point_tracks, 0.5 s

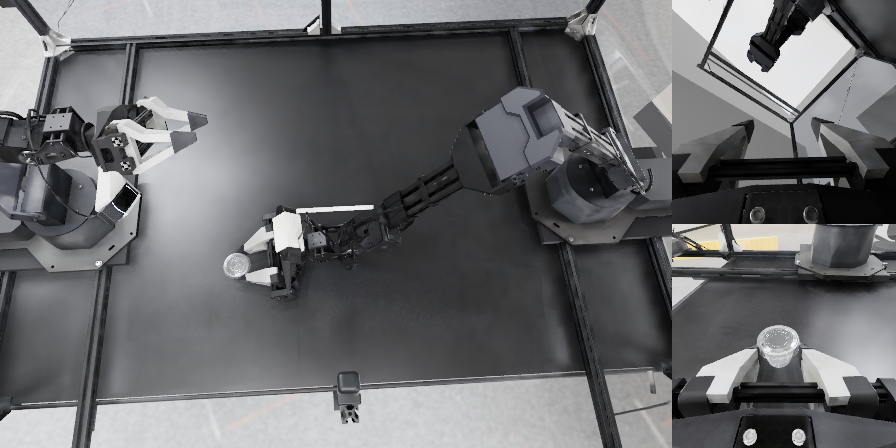R -169 76 779, -96 22 18, -15 -93 34, 38. L -186 -128 557, 100 -9 1, -6 -51 86, 66. Camera 773, 0 -34 -94
0: (305.4, 252.7, 0.757)
1: (243.4, 282.1, 0.769)
2: (241.0, 251.3, 0.788)
10: (98.0, 133.1, 0.555)
11: (198.8, 114.8, 0.594)
12: (183.6, 135.9, 0.520)

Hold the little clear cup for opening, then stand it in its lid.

0: (305.4, 252.7, 0.757)
1: (243.1, 279.5, 0.770)
2: (241.2, 253.4, 0.787)
10: (97.9, 133.1, 0.555)
11: (198.7, 114.8, 0.594)
12: (183.5, 135.8, 0.520)
